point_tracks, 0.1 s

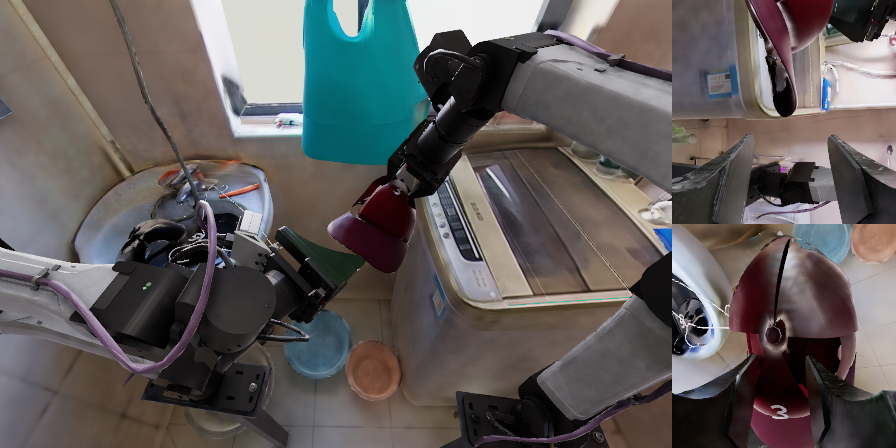R 118 -67 518, -18 31 93, 76 64 -7, 39. L 12 69 404, 60 -41 68, 37 -61 -70, 60. Camera 1034, -3 -69 -73
0: (432.7, 151.1, 0.406)
1: (387.8, 177.2, 0.520)
2: (412.7, 197.6, 0.516)
10: (282.8, 327.5, 0.322)
11: (356.0, 257.1, 0.376)
12: (334.0, 284.8, 0.432)

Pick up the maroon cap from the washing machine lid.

0: (433.4, 154.3, 0.407)
1: (397.7, 187.8, 0.519)
2: (406.2, 194.7, 0.517)
10: (285.7, 329.7, 0.326)
11: (355.8, 257.9, 0.380)
12: (334.1, 285.1, 0.436)
